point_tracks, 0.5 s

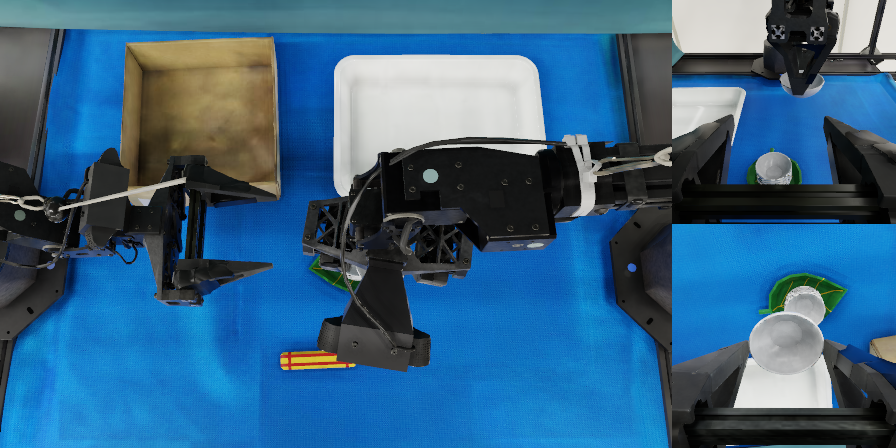R 49 35 620, 1 28 96, -99 -15 6, 55. L -76 7 616, 100 2 2, -1 96 -28, 67. Camera 798, 0 -28 -96
0: (391.6, 225.3, 0.505)
1: (418.6, 263.1, 0.618)
2: (347.2, 252.1, 0.622)
10: (146.5, 229.2, 0.613)
11: (260.9, 272.4, 0.604)
12: (264.5, 191.2, 0.628)

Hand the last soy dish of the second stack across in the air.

0: (345.5, 187.6, 0.486)
1: (360.5, 228.5, 0.601)
2: (326.6, 227.6, 0.601)
10: (186.2, 230.2, 0.609)
11: (302.0, 273.5, 0.597)
12: (304.2, 191.2, 0.621)
